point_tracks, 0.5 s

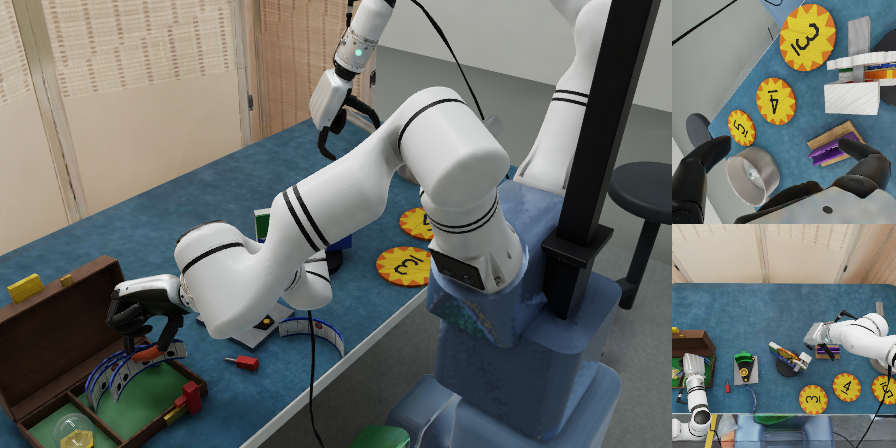R 37 -165 1216, 54 69 48, -83 52 19, 97, tips -1 72 143, -9 154 156, -18 81 95, -35 85 84, -51 84 72. L -303 203 918, -33 94 9, -75 -32 57, 2, tips -1 95 114, 20 103 151, 26 76 99, 42 76 86, 54 81 69. Camera 762, 0 -84 -55
0: (320.9, 92.4, 1.159)
1: (379.6, 124.3, 1.204)
2: (330.0, 156.6, 1.227)
3: (-0.001, 0.072, 0.143)
4: (-0.009, 0.154, 0.156)
5: (-0.018, 0.081, 0.095)
6: (-0.035, 0.085, 0.084)
7: (-0.051, 0.084, 0.072)
10: (157.3, 285.3, 0.907)
11: (128.8, 356.9, 0.925)
12: (137.0, 363.4, 0.912)
13: (-0.001, 0.095, 0.114)
14: (0.020, 0.103, 0.151)
15: (0.026, 0.076, 0.099)
16: (0.042, 0.076, 0.086)
17: (0.054, 0.081, 0.069)

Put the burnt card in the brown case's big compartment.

0: (320.9, 92.3, 1.159)
1: (380.9, 123.5, 1.204)
2: (328.8, 157.4, 1.227)
3: (0.000, 0.073, 0.142)
10: (161.1, 314.2, 0.931)
11: (131.3, 384.4, 0.943)
12: (139.6, 390.4, 0.933)
